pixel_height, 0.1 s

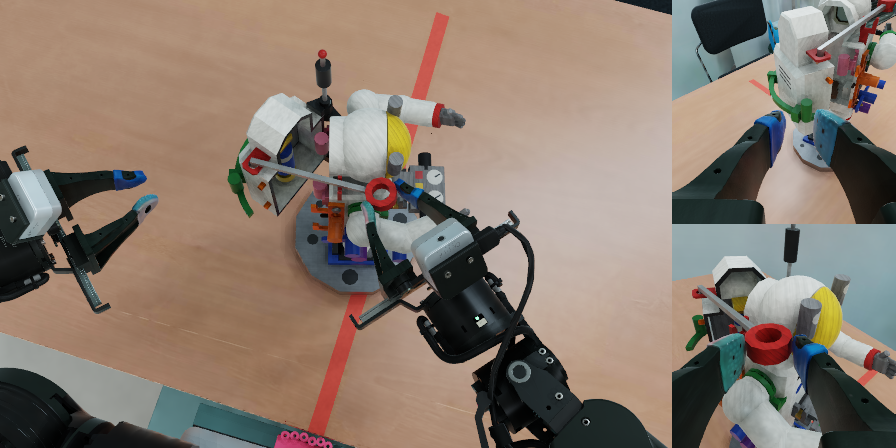R 45 614 223, -53 7 84, 84 -8 54, 28. L -179 626 238, 84 16 52, 51 8 -86, 16. Camera 912, 0 95 31, 100 0 0

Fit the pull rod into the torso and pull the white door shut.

R386205290501499506472 L140192286500500500501
